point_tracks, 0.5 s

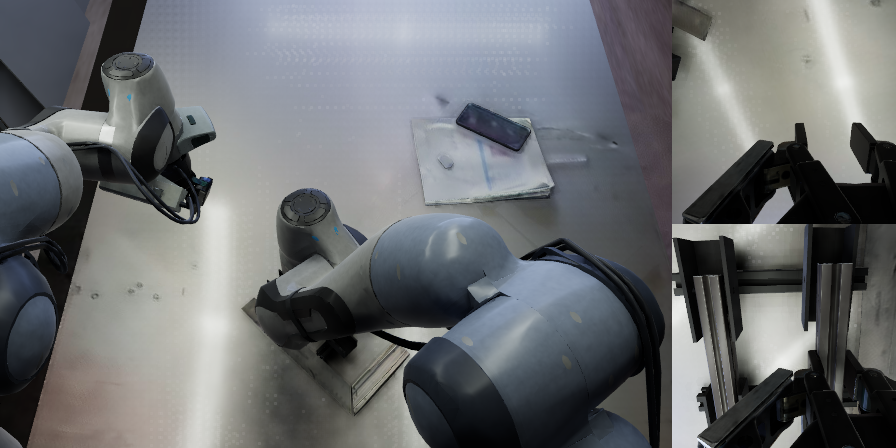R -44 154 1113, -1 52 85, -69 61 -38, 21. L -279 -36 1115, 1 53 85, -95 -26 17, 40. Camera 1105, 0 -52 -85
0: (310.2, 278.8, 1.011)
1: (320.1, 300.3, 1.121)
2: (304.2, 315.3, 1.105)
10: (168.2, 164.5, 1.013)
11: (169.2, 200.2, 1.120)
12: (198.8, 208.4, 1.110)

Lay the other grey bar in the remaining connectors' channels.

0: (309.2, 277.0, 1.011)
1: (315.3, 302.4, 1.117)
2: (307.6, 309.6, 1.110)
10: (168.1, 164.4, 1.013)
11: (169.1, 200.1, 1.120)
12: (198.7, 208.3, 1.110)
